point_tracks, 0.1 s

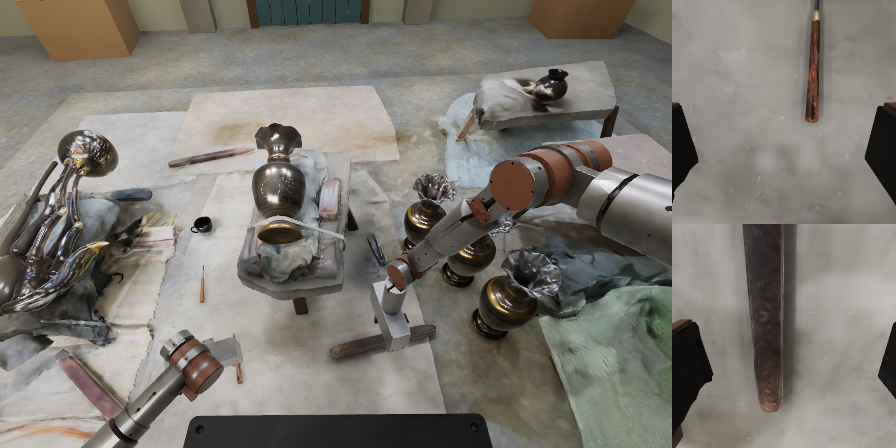R 129 291 853, 1 67 74, 24 72 -65, 72. L -298 356 804, -7 51 86, 94 -24 23, 72. Base. Camera 959, 0 -66 -75
0: (389.6, 312.1, 0.764)
1: (378.7, 317.3, 0.883)
2: (390.3, 349.9, 0.823)
10: (203.8, 358.9, 0.701)
11: (235.8, 359.6, 0.814)
12: (198.2, 372.2, 0.793)
base: (0.000, 0.000, 0.000)

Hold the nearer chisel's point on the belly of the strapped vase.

10: (203.8, 359.0, 0.701)
11: (235.7, 359.7, 0.814)
12: (198.2, 372.2, 0.794)
base: (0.010, 0.000, -0.003)
